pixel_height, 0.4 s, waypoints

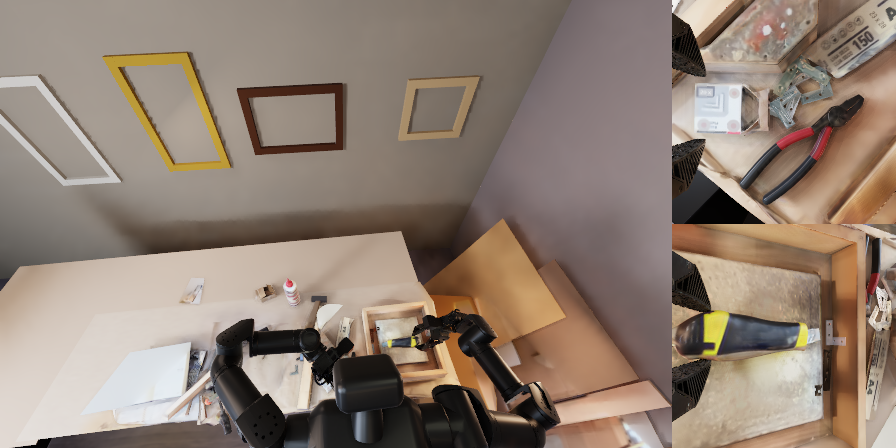R 328 1268 411, -54 84 -4, -7 1 100, 45. L -60 1260 261, 0 100 0, 67 0 -74, 58. Camera 1336, -2 75 66, 100 2 0

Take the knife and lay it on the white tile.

R415341063501500500514 L328379076500500500501
